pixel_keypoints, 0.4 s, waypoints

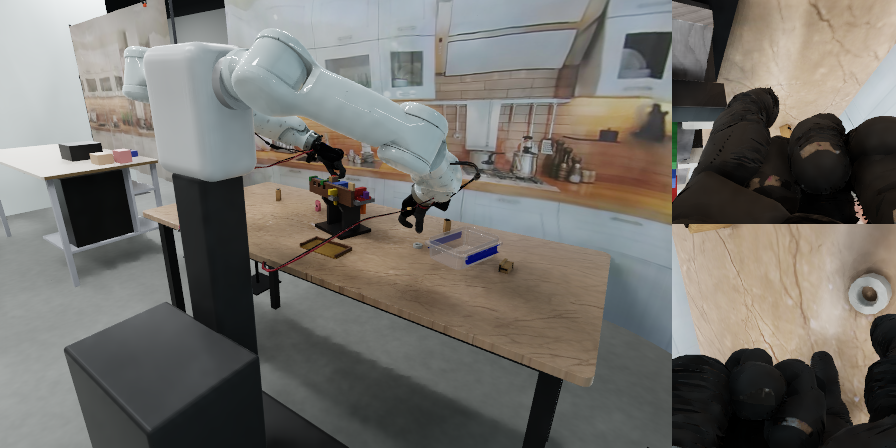R 253 10 1191, 24 88 42, 38 31 -87, 37, tips -13 -125 194, -15 -175 194, 6 -121 124, 17 -127 123, 27 -118 106. L 8 -166 1401, 16 99 4, 98 -15 -14, 0, tips 14 132 187, -3 142 192, 3 115 136, 20 117 137, 34 114 113. Camera 485, 0 -94 -34

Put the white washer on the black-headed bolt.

R572458503573505506585514499t500500500i500500500m500500500r500500500 L497385500505433500499434500m500500500l500500500
